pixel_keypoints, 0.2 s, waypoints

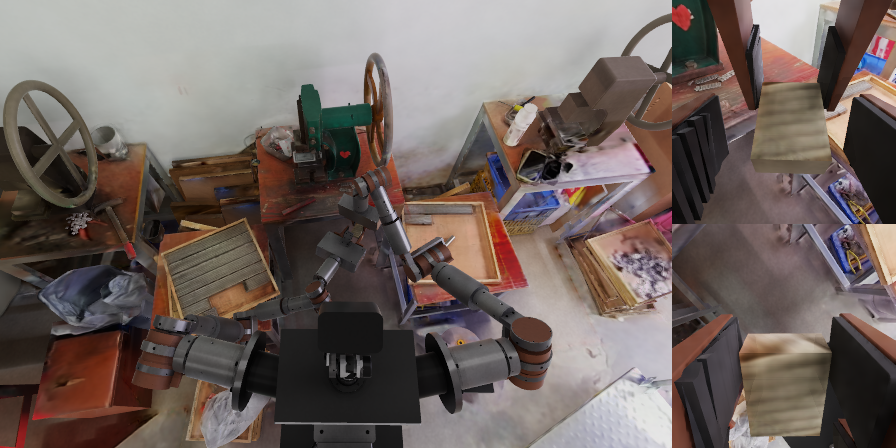R 87 2 1301, 6 38 92, 87 44 -23, 35. L 62 34 1280, 45 -56 70, 88 42 -23, 50. Camera 1508, 0 -47 -88

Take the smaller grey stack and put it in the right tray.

R524480500522499497527503503 L500552484527528483504511487
